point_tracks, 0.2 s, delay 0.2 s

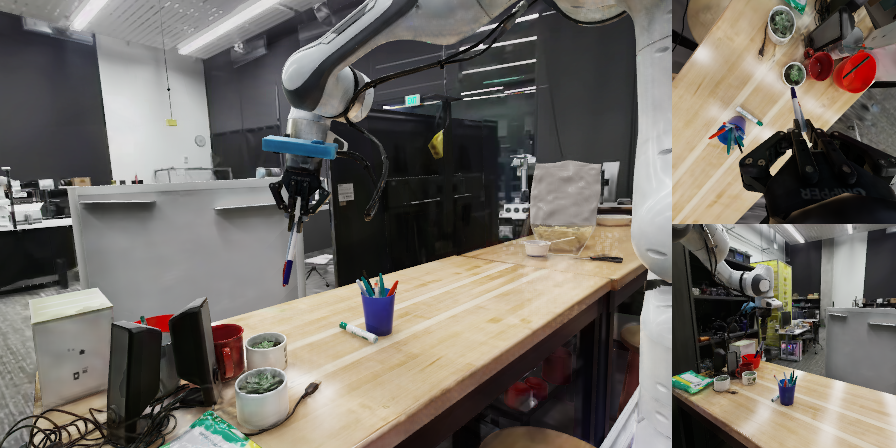R -85 5 751, -14 99 10, -98 -15 13, 15. Camera 358, -4 -99 -12
0: (302.9, 169.4, 0.739)
1: (303.7, 227.5, 0.749)
2: (287.7, 225.0, 0.754)

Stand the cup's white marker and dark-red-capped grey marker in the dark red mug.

0: (235.1, 180.3, 0.738)
1: (238.2, 238.3, 0.733)
2: (229.8, 238.0, 0.739)
